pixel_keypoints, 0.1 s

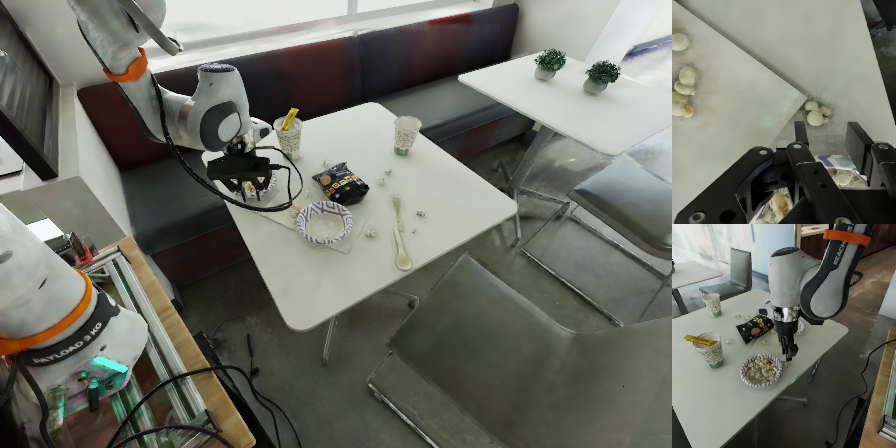R -235 -76 845, -1 66 75, -99 8 -9, 34. Camera 646, 1 -66 -75

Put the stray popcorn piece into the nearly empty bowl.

R407409505424460505409462504
